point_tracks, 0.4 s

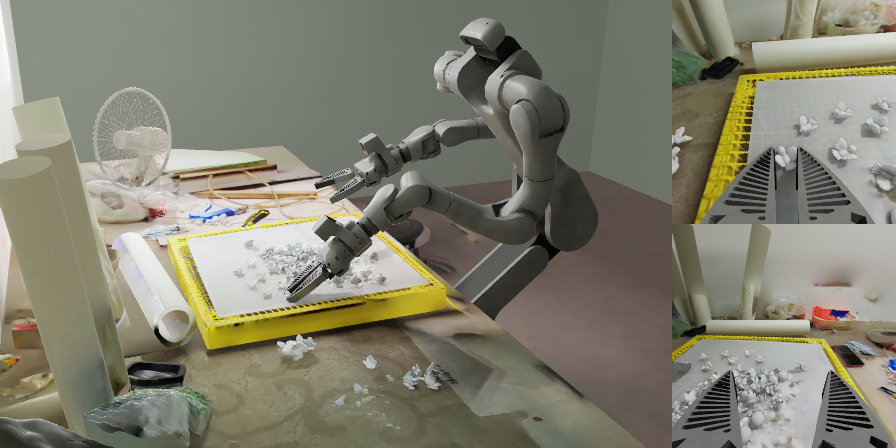R -30 -90 2163, -88 45 -17, -35 -34 87, 119. L -109 175 1874, -74 67 3, -26 -33 91, 28. Camera 867, 0 -94 -34
0: (362.2, 173.8, 2.184)
1: (333.9, 200.0, 2.103)
2: (317.5, 185.0, 2.224)
10: (327.6, 262.2, 1.870)
11: (289.8, 291.0, 1.896)
12: (293.7, 298.9, 1.853)

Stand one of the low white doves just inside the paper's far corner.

10: (327.1, 257.1, 1.865)
11: (289.2, 286.3, 1.889)
12: (292.8, 293.5, 1.849)
